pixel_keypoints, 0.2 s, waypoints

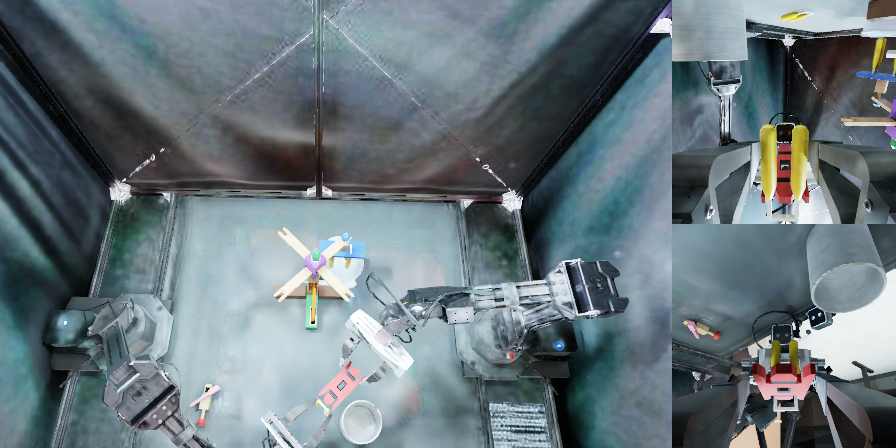R 38 311 959, -50 74 46, 70 65 -29, 43. L -31 400 989, 71 -63 32, -70 -65 29, 34. Camera 1228, 3 -43 -90

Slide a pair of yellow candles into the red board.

R549668500514716494522726507 L445839502483769497490780507
